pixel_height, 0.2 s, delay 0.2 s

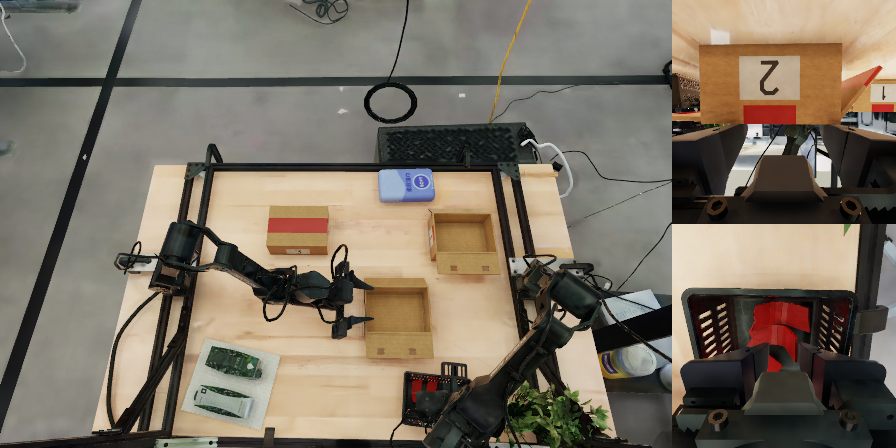R 233 1016 0, 1 100 0, -10 0 -99, 23. L 60 985 232, 93 36 -5, 5 0 100, 68. Camera 1059, -2 91 41, 100 2 0

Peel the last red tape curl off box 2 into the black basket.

R451407072500501500501 L363301094501500503499
